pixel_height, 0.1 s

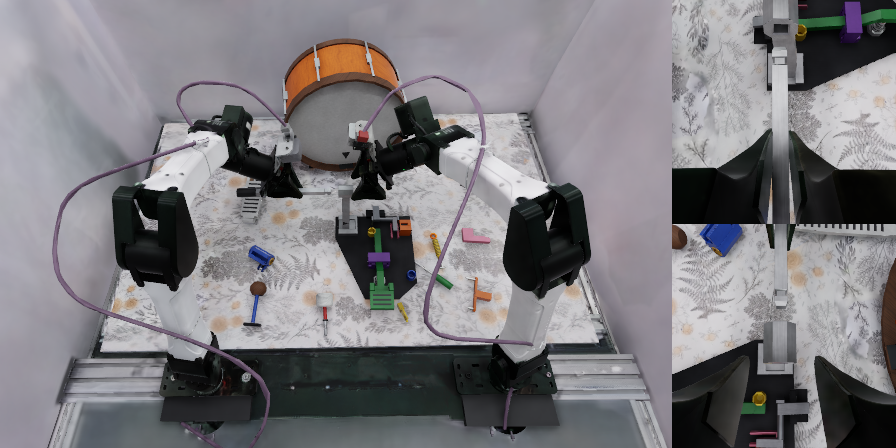R 28 679 505, -87 50 2, 2 -2 100, 52. L -100 700 505, 86 51 -2, -1 -1 -100, 12. Camera 853, -2 86 51, 100 2 0

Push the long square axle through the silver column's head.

R351188163499500499499 L299191153500500500488
